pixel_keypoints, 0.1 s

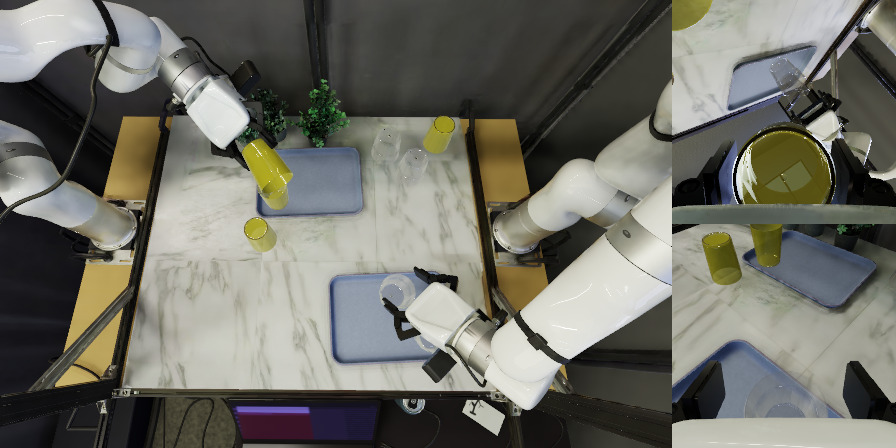R 137 132 716, -58 -41 70, 73 -64 23, 87. L -156 -143 698, 66 70 28, 74 -54 -40, 65. Camera 872, 0 -33 -94

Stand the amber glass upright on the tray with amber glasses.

R609643500545620499581566501 L408349470459405453436437431
